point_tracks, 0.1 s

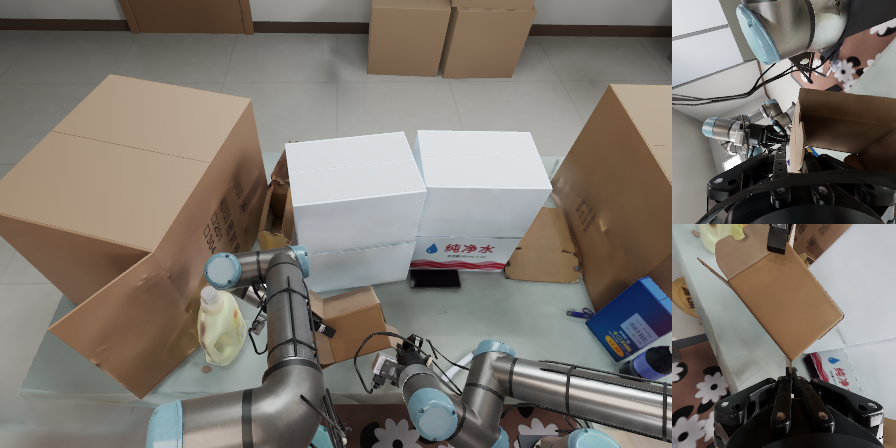R 159 305 1018, -2 -8 100, 40 -92 -6, 3. L -15 255 996, 87 49 -3, -1 7 100, 20. Camera 1239, 0 -61 -80
0: (411.1, 370.2, 0.898)
1: (399.1, 353.2, 1.019)
2: (402.9, 344.9, 1.017)
10: (285.7, 306.2, 1.000)
11: (329.6, 329.3, 1.017)
12: (329.5, 332.4, 0.976)

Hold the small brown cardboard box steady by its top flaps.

0: (421.8, 369.9, 0.865)
1: (410.1, 367.5, 0.980)
2: (414.2, 359.9, 0.984)
10: (301.5, 302.3, 1.016)
11: (341.1, 333.5, 1.008)
12: (341.2, 331.4, 0.971)
